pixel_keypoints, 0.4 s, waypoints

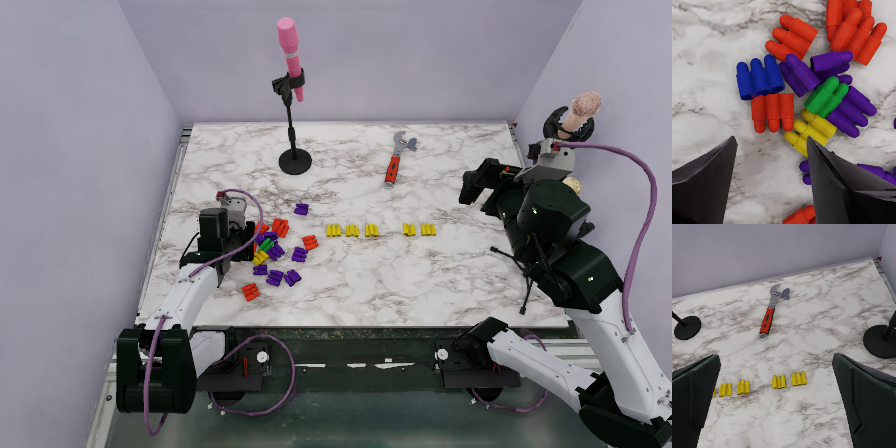R 289 -86 683, 3 -77 63, 98 14 13, 87. L -253 57 983, 7 -25 96, 99 9 -5, 51. Camera 947, 0 -51 -86

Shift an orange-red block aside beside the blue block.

R671506500627424500680438500 L396555557424534551396532550
